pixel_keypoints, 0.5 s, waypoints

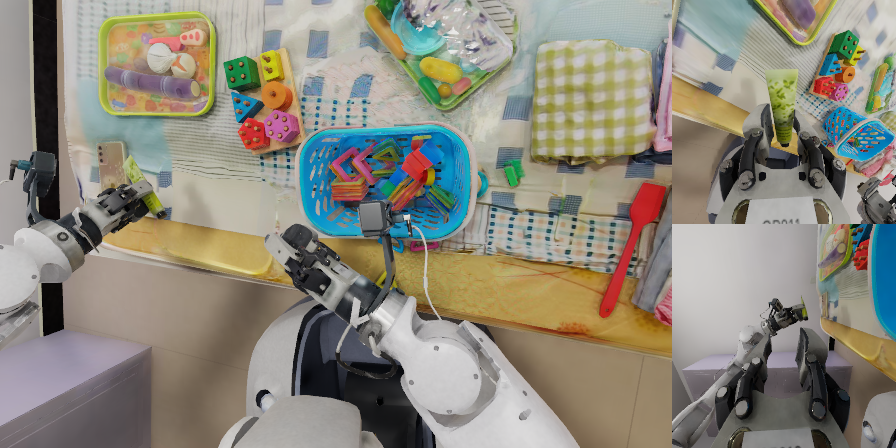R -74 21 505, -80 -57 21, 29 -5 96, 34. L -313 -54 643, 34 -54 77, 66 -45 -60, 28. Camera 701, -31 11 -95

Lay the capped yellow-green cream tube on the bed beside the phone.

R519608498433525493453519502 L224515686281470693275474658
